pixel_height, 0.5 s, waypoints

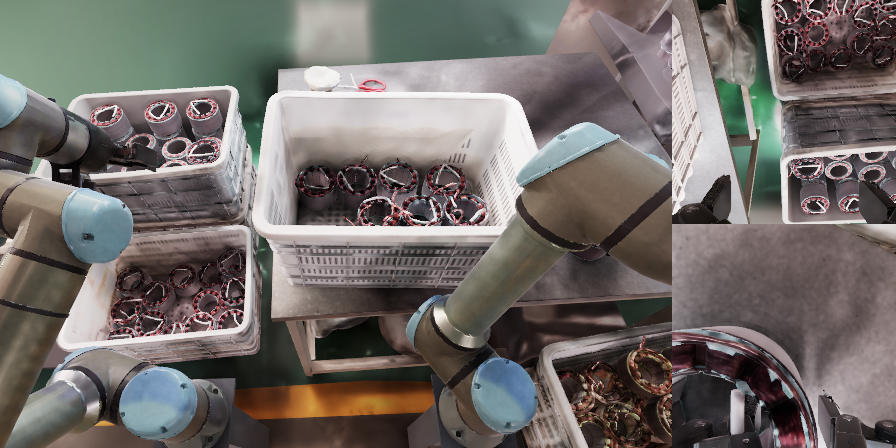R 635 949 541, 0 100 0, -89 0 -46, 43. L -394 551 490, 1 88 47, -100 0 1, 88. Camera 982, -2 84 54, 100 2 0

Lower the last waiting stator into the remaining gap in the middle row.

R575245028500501500461
